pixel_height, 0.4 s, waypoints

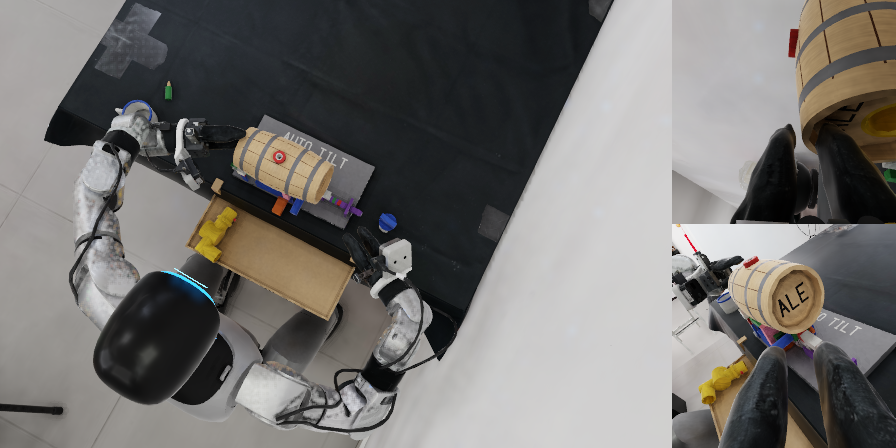R 36 1064 180, -53 23 82, 83 36 43, 17. L -166 1070 355, 99 -12 -1, 12 98 -12, 15. Camera 1220, 0 98 19, 100 0 0

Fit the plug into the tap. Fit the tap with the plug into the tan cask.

R364232141491486480512 L214133180499498490541
